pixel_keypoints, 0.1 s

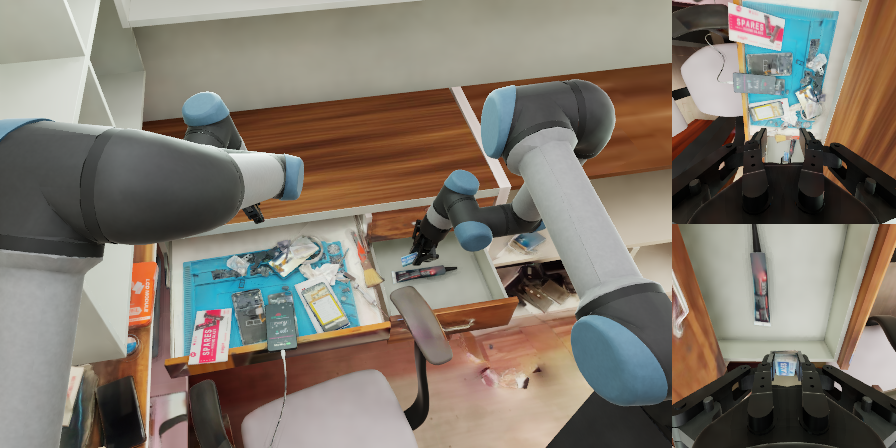R 222 88 1536, -29 65 70, 18 76 -63, 25. L -174 -33 1203, 20 59 78, -27 -74 62, 42. Camera 1431, 0 -64 -77

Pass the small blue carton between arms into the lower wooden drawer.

R606515507587552502588561512 L401423500418460502423495498
